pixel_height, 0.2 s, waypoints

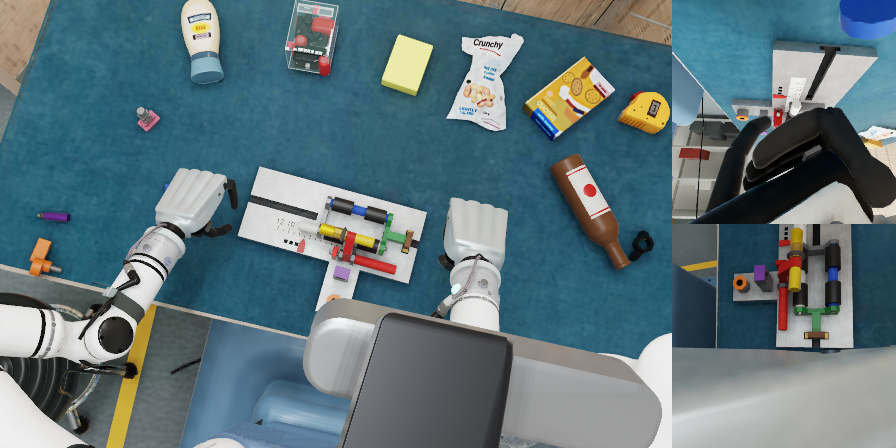R 164 935 149, -45 89 -5, 25 17 95, 25, tips -31 82 134, -35 121 133, -30 80 72, -46 83 67, -64 89 60. L -173 1013 213, 65 74 -15, 20 2 98, 26, tips 34 80 133, 39 122 132, 32 81 71, 49 85 65, 65 90 57. Camera 1125, 0 98 19, 100 0 0

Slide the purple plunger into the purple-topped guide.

R486248181506501503505t500501500 L198213108504498527506t500501500i500499500r500500500
